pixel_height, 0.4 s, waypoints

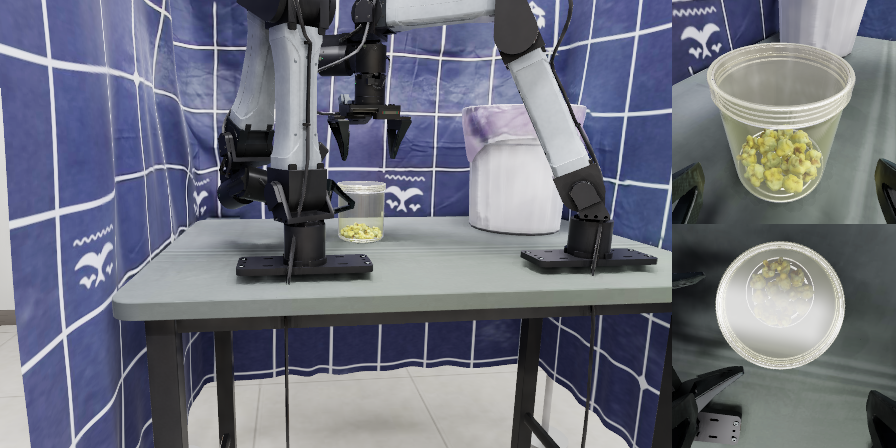R 62 26 882, 0 100 7, 95 -2 32, 98. L -5 120 875, 81 25 53, 56 -5 -83, 98. Camera 204, 0 19 98, 100 -1 0

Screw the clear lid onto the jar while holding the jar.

R369153177500501500501 L330202083502500504501
